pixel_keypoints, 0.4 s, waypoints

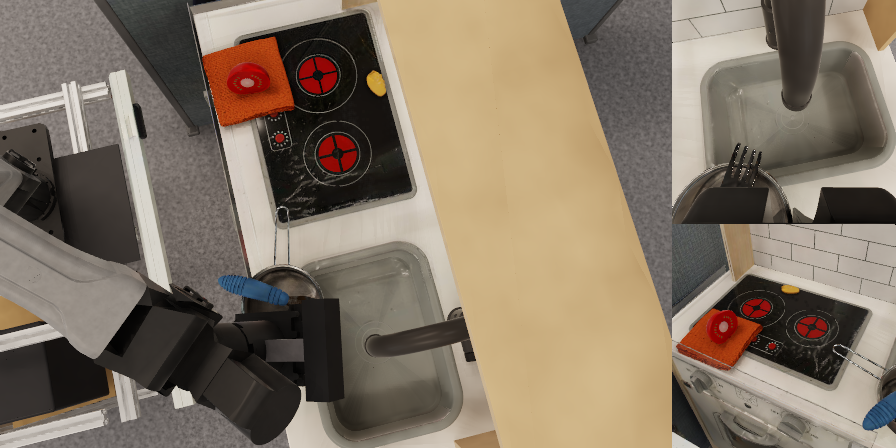R -60 141 711, 55 10 83, 5 99 -15, 5. Camera 793, 0 -17 -99

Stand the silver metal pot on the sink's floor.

R395792507466764503465790504
